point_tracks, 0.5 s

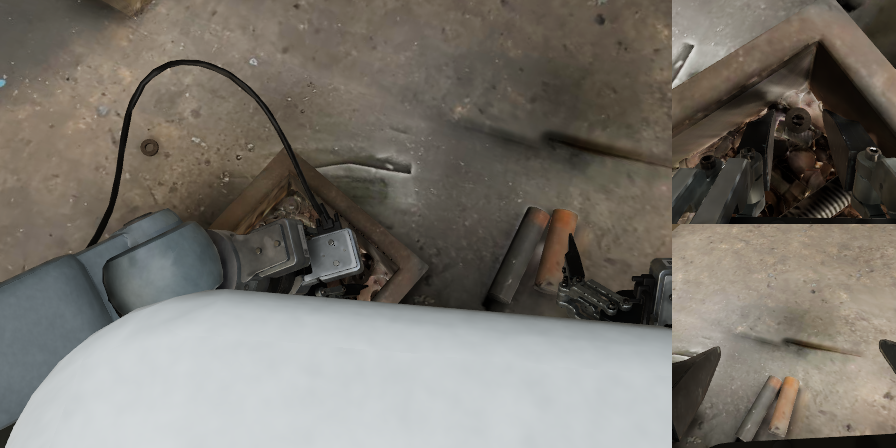R 259 8 969, -3 -68 73, 100 -4 0, 101. L 22 50 1144, 56 3 83, 25 95 -21, 32. Camera 1197, 0 -21 -98
0: (659.8, 335.4, 0.882)
1: (558.9, 235.6, 0.969)
2: (695.4, 230.2, 0.969)
10: (288.7, 272.3, 1.044)
11: (363.0, 295.5, 1.138)
12: (350.4, 248.4, 1.149)

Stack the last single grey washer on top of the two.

10: (287.6, 276.4, 1.060)
11: (360.5, 299.2, 1.154)
12: (348.0, 252.4, 1.165)
